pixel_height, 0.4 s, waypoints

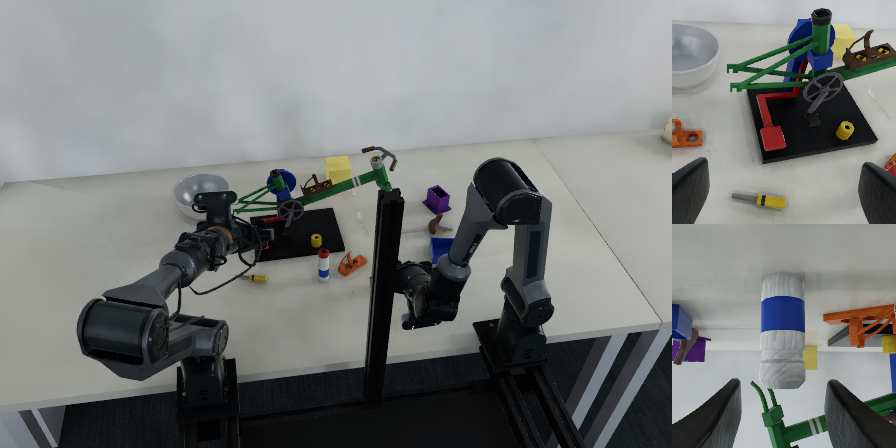R 152 919 905, -16 49 86, -98 -2 -17, 46. L -175 811 904, 15 53 83, 99 -14 -9, 84. Camera 1000, 1 66 75, 100 -2 0

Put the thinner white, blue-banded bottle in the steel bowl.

R404271088499501499501 L270249145498516491489
